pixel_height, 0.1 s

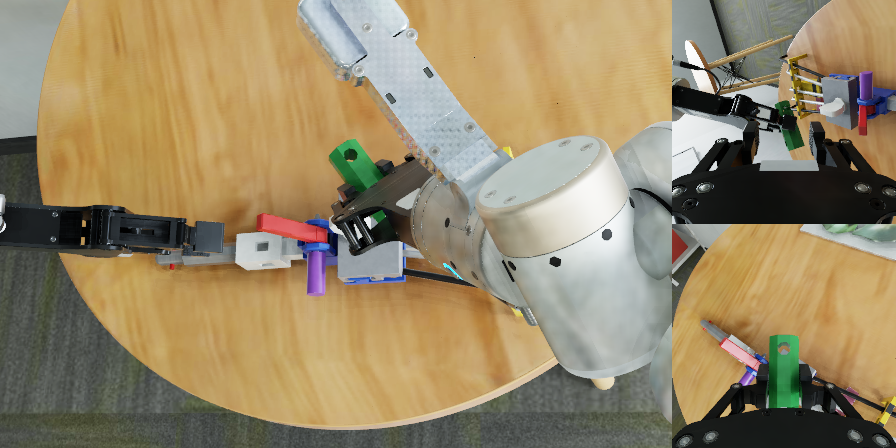R -155 591 221, -54 72 44, 79 24 57, 22. L -258 534 178, 83 56 2, -55 81 21, 37. Camera 715, -28 91 31, 96 29 0

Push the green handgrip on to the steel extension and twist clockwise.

R350210136506484508478 L210250170486492495501
